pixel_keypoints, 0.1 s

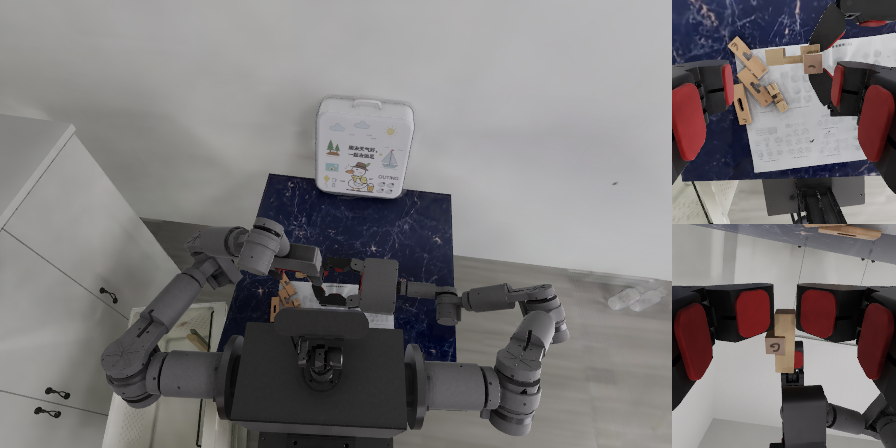R -81 189 1313, -98 -6 19, -13 91 -39, 2. L -119 166 1227, 6 36 93, 97 18 -13, 106. Camera 1333, 1 -54 -84

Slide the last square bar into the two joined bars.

R517588494484576498483580501 L456573519477603509447577520
